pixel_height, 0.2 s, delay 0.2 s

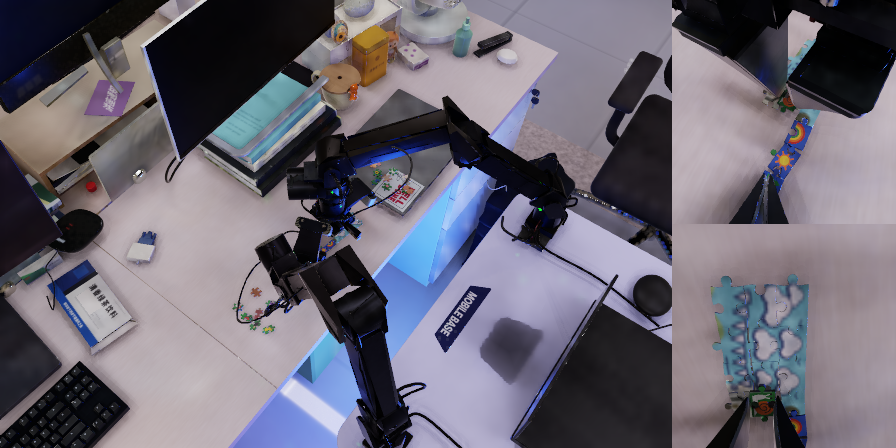R -7 1204 767, 2 100 0, 65 -1 -76, 13. L -43 1203 706, 24 64 73, 95 -1 -31, 0. Camera 1219, 0 84 55, 100 0 0

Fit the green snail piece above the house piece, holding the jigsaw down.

R332231021497499502495 L315255012500500500500
